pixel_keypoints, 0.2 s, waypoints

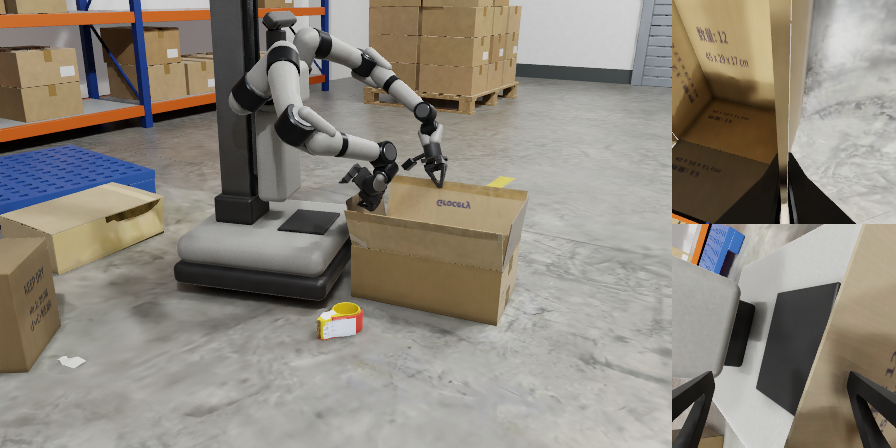R 47 -97 1890, -59 16 79, 62 72 32, 89. L 340 -129 2044, 20 98 -6, 41 -3 91, 3. Base. Camera 877, 0 -94 -34

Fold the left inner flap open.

R539435500504428500524465499 L595389500606442509600441491 B500500500
